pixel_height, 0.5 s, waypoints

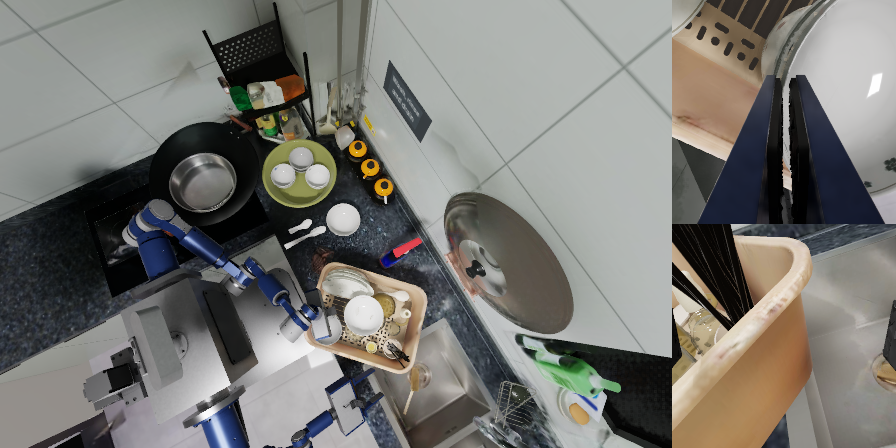R 139 1181 -275, 83 35 43, 34 28 -90, 86. L -45 1153 -42, 9 99 -7, 26 -9 -96, 2. Camera 1353, 0 97 26, 100 0 0

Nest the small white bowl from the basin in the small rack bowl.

R375384172500500500500 L323315194489500501498
